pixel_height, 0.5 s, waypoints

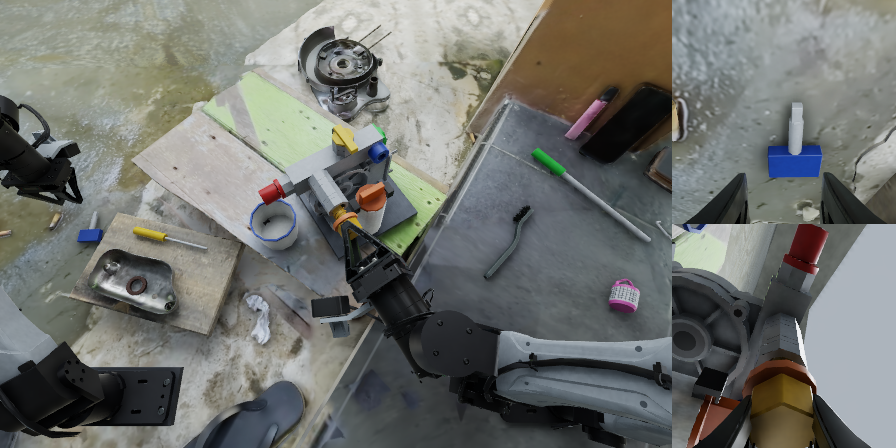R 25 403 158, -50 2 87, -36 -91 -19, 28. L -583 610 319, 1 98 -17, 100 0 7, 37. Camera 692, 0 92 39, 100 0 0

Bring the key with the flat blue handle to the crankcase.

R353232289498500504472 L067198082500500500499
